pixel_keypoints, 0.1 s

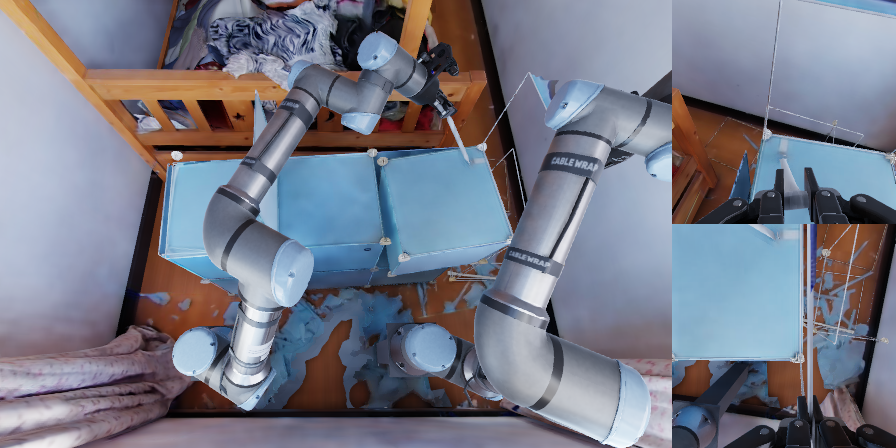R 540 -110 780, -1 37 93, 99 -13 6, 5. L 301 -304 900, 73 16 67, 26 84 -48, 20. Camera 1786, 0 -37 -93

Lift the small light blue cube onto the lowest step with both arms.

R760384527720429524727427523 L582302529609334531606327520
